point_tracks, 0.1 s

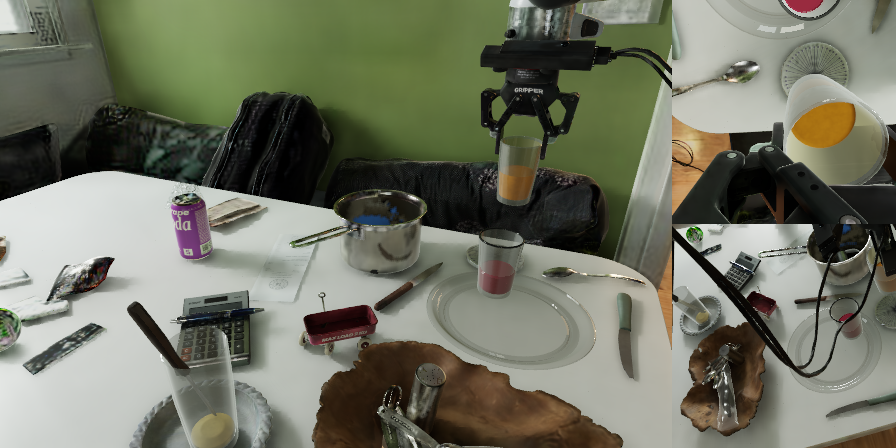R 305 -119 721, 5 89 46, -86 -20 47, 66. Camera 428, -3 -90 -43
0: (531.5, 76.4, 0.666)
1: (548.6, 155.1, 0.701)
2: (493.5, 149.0, 0.742)

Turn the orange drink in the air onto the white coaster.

0: (527.5, 69.9, 0.674)
1: (531.3, 147.4, 0.715)
2: (502.0, 144.4, 0.737)
